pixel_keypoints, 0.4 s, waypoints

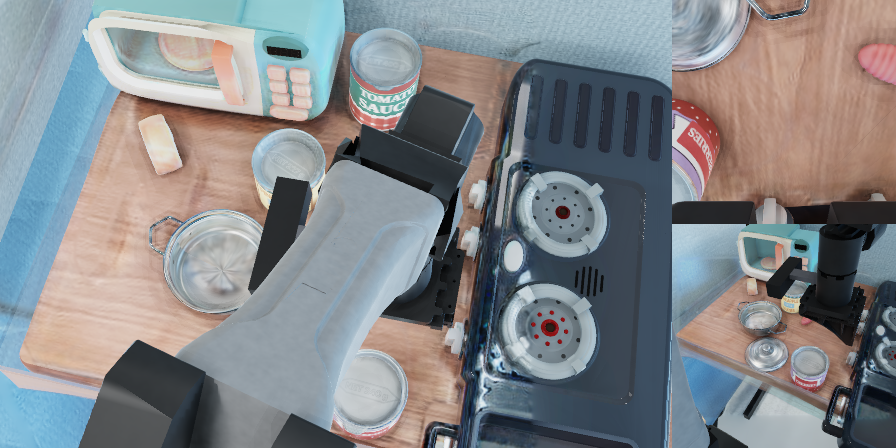R 93 72 717, 8 35 93, 21 -92 33, 9. Camera 747, 0 -38 -92

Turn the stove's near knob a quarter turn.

R621544538610649526616596530
